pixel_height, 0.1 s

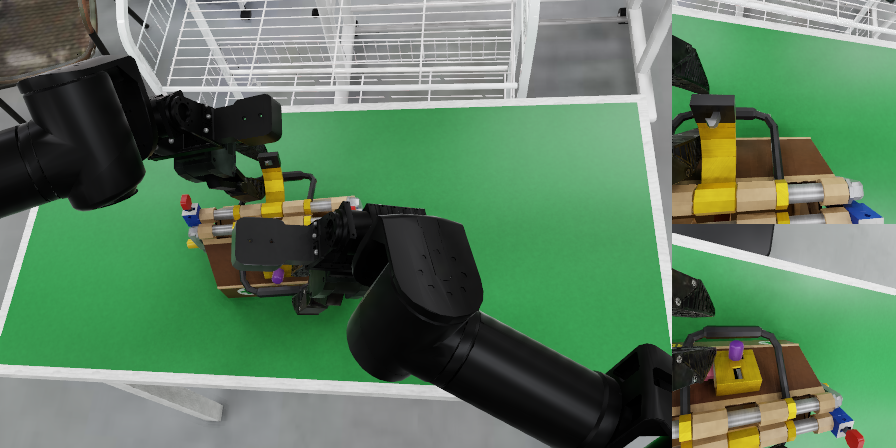R -171 753 262, -50 86 11, -1 -13 99, 25. L -229 757 436, 25 94 23, 1 24 -97, 33. Camera 915, -15 90 41, 99 16 0

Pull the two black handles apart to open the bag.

R299289153500500500499 L265175149499500499501
